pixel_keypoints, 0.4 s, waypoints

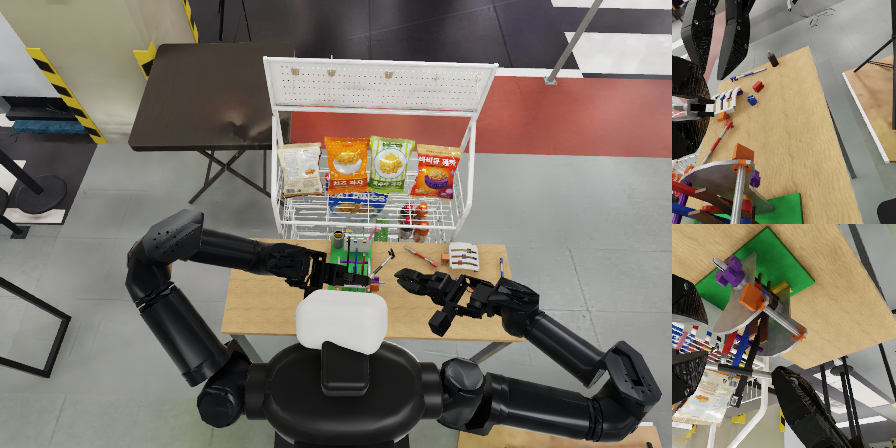R 186 160 1180, -70 -12 70, -41 -74 -54, 24. L 90 166 1162, 73 23 64, -66 1 75, 15. Camera 1347, 1 -50 -86

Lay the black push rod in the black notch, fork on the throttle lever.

R597592486568590497560572496 L516592495537589503543593515
